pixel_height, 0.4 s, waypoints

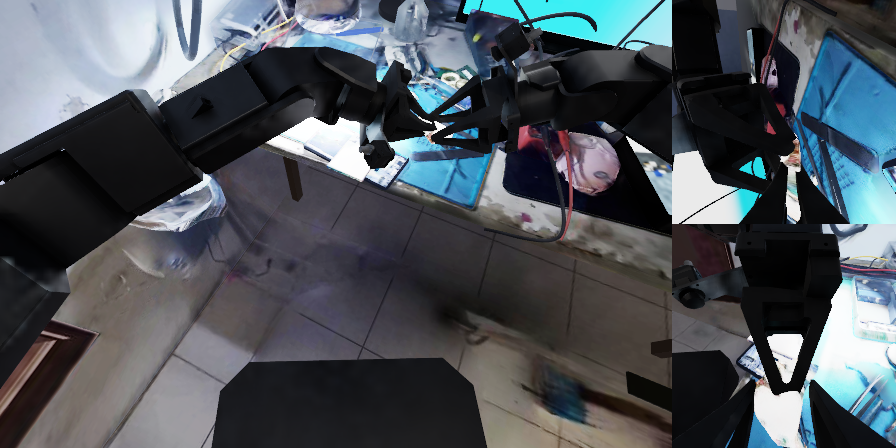R 145 299 336, -91 40 6, 6 0 100, 40. L 136 303 339, 92 39 -5, -39 92 1, 4. Base. Camera 374, 0 86 51, 100 0 0

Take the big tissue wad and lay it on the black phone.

R439127074500500499538 L432127072501500499496 B500500500
